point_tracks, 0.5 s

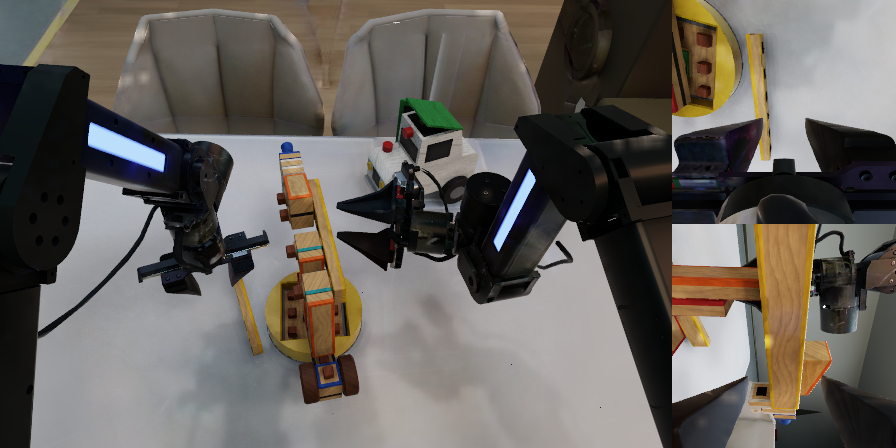R 12 -1 683, -99 -11 10, 0 -65 -76, 59. L -175 89 724, -2 58 81, -94 25 -21, 43. Camera 702, 0 -64 -76
0: (433.6, 233.1, 0.672)
1: (344.8, 241.4, 0.713)
2: (345.3, 203.9, 0.653)
10: (198.6, 239.8, 0.627)
11: (193.5, 291.8, 0.718)
12: (236.7, 279.7, 0.731)

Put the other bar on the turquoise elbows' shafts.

0: (433.4, 233.2, 0.672)
1: (344.6, 241.4, 0.713)
2: (345.2, 204.3, 0.654)
10: (222.3, 239.1, 0.654)
11: (214.8, 289.3, 0.745)
12: (255.3, 277.4, 0.758)
